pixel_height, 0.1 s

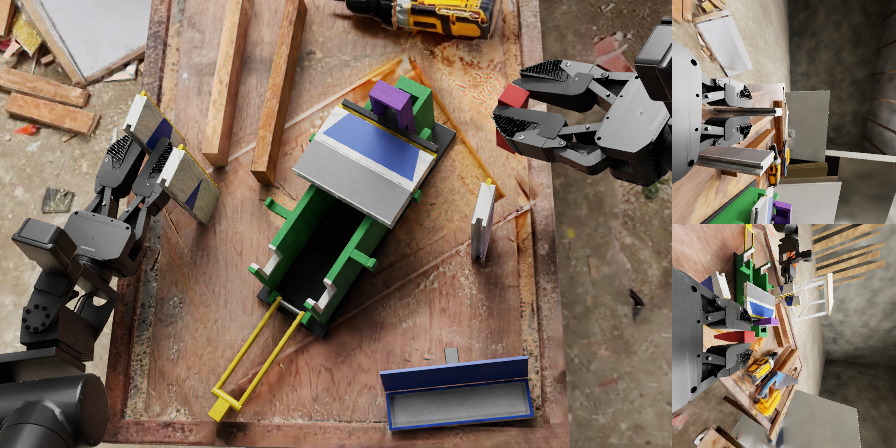R 64 686 362, -75 42 51, 56 0 83, 22. L -358 783 391, 30 12 95, 95 0 -31, 15. Camera 849, -16 93 33, 99 17 0

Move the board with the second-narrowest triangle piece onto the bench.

R514101163500500500484 L154148063499500500485
